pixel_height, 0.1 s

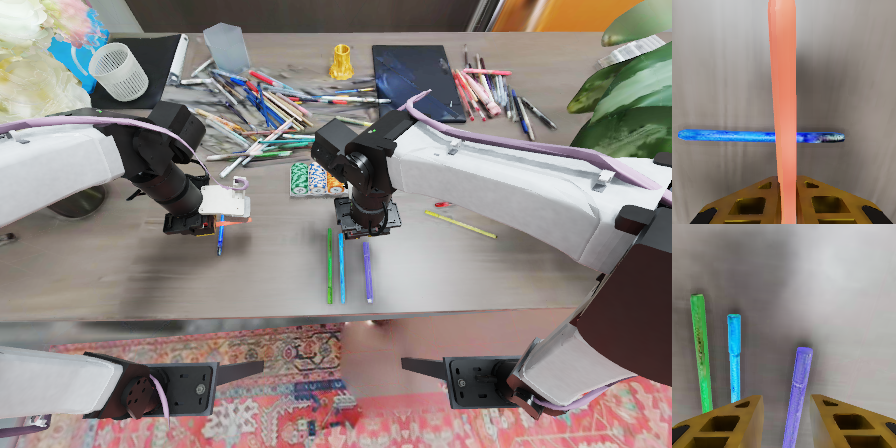R 55 485 206, 0 100 0, 99 0 15, 23. L -240 487 223, 5 100 0, 12 0 -99, 6. Camera 553, 1 91 42, 100 -1 0

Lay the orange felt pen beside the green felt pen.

R403214095500453499502 L232232085497455501494
